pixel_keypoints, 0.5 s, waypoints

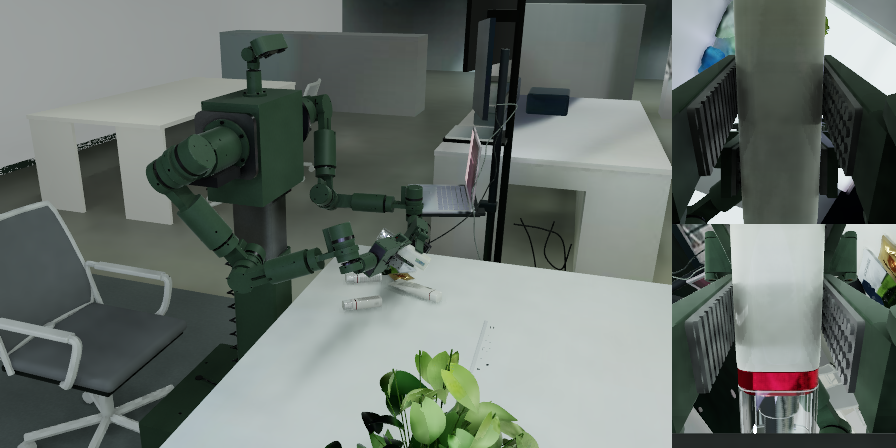R 189 69 1838, 45 -10 89, -49 80 34, 38. L 224 92 1832, -11 33 -94, 49 -80 -34, 38. Camera 903, 0 -94 -34

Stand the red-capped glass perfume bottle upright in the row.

R557542494577529496562535496 L580520497582548503567554503
